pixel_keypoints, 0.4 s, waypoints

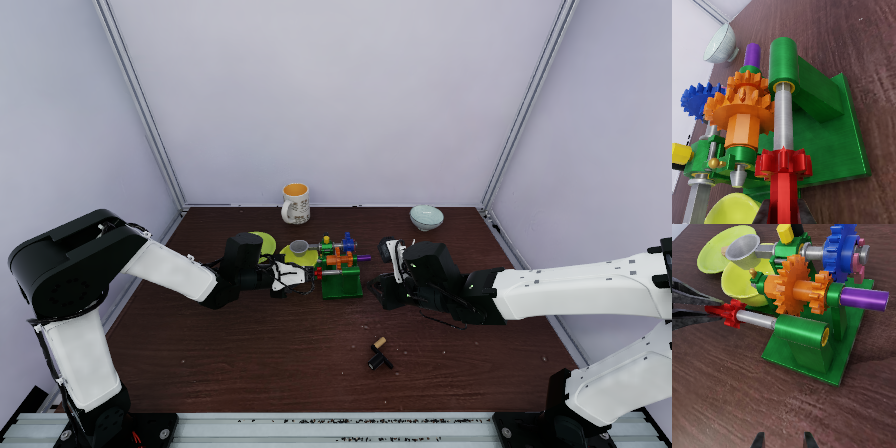R 87 139 666, -58 6 81, 81 -5 59, 20. L -73 127 745, 80 5 60, 6 99 -16, 14. Camera 665, 1 -77 -63

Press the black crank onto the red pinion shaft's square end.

R580601500532592503543589497 L429578506474579506473568503
